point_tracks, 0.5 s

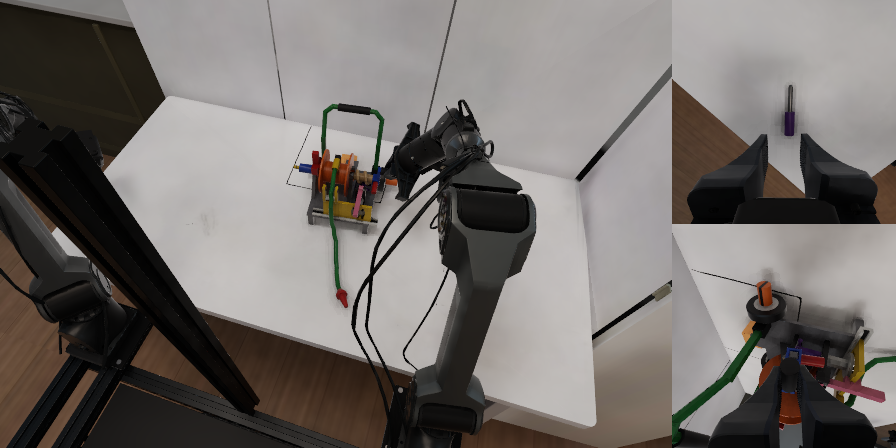R 118 -112 879, -37 18 91, -19 94 -27, 15. L -579 -86 947, 14 54 83, 48 70 -53, 29. Camera 799, 0 -57 -82
0: (422.5, 152.9, 0.770)
1: (392.1, 164.4, 0.884)
2: (389.6, 179.2, 0.875)
10: (48.7, 151.5, 0.848)
11: (87.7, 194.0, 0.934)
12: (84.4, 180.3, 0.960)

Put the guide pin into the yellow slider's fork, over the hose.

0: (422.5, 152.9, 0.770)
1: (391.6, 167.5, 0.882)
2: (390.1, 176.0, 0.877)
10: (44.8, 160.2, 0.853)
11: (84.6, 201.6, 0.939)
12: (82.0, 187.7, 0.966)
